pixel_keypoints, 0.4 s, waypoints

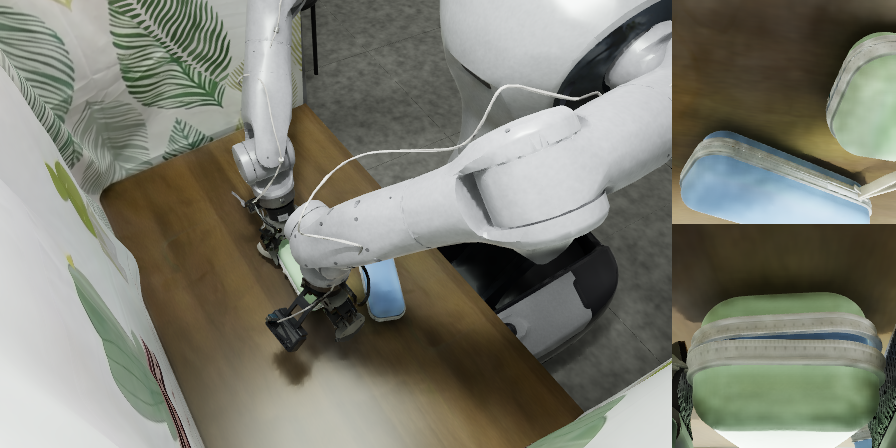R -90 65 996, 17 78 60, 87 -40 28, 83. L -15 163 863, 1 58 82, -66 -61 44, 120. Camera 873, -1 -57 -82

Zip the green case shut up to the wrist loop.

R449503474446580478479557472 L482589491464593496508680486
